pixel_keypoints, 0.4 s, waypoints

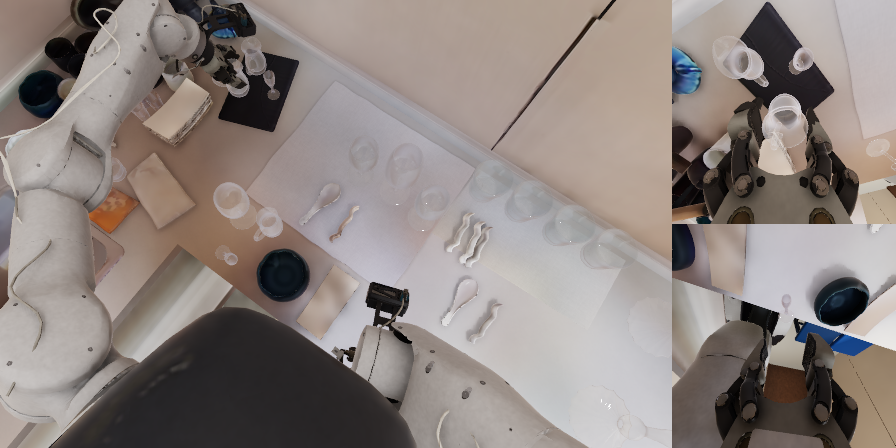R 70 245 757, -2 28 96, 97 26 -6, 51. L -230 -342 970, 35 5 94, 50 83 -23, 52. Camera 955, 0 -26 -97

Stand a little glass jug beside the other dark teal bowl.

R610645511570617511611614519 L400308430437352439429324435
